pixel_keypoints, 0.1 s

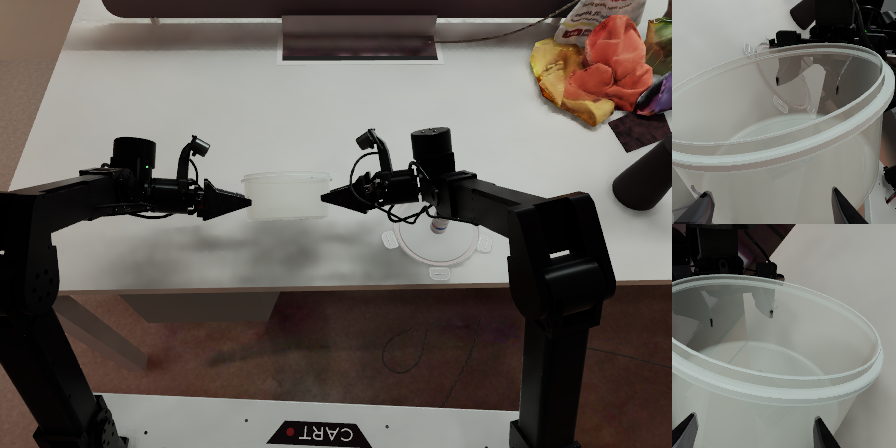R -5 -48 814, -98 11 19, 17 -17 97, 60. L -162 -39 807, 96 4 28, 27 14 -95, 61. Camera 793, 2 -49 -87

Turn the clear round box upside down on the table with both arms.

R565449496491457482498462492 L334460499408460492407466489
